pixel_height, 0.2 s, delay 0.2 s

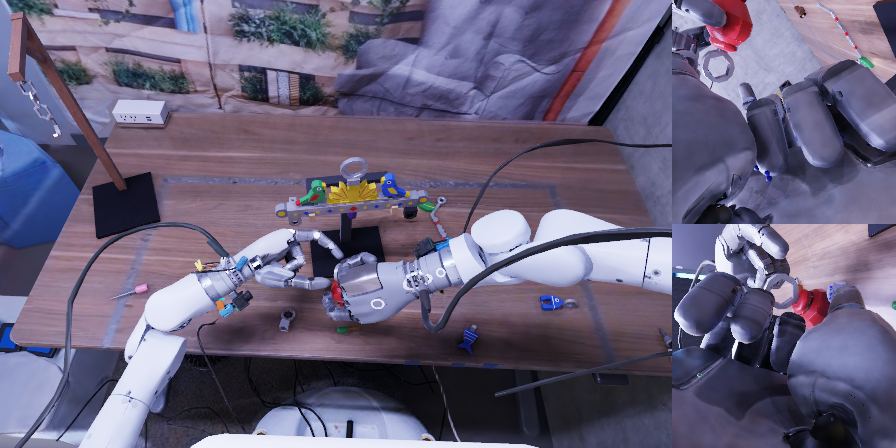R 12 679 347, -44 62 65, 88 13 46, 36, tips -51 -142 240, -49 -189 241, -19 -135 143, 4 -133 146, 21 -137 140. L -10 649 366, 89 26 -38, 38 6 92, 47, tips -85 138 218, -85 196 218, -35 141 113, -14 141 110, 7 145 107. Camera 881, 0 81 58, 100 0 0

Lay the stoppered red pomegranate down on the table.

R343287202500500500464t500500500i500500500m500500500r500500500 L337274227499500500503i500500500r500500500l500500500
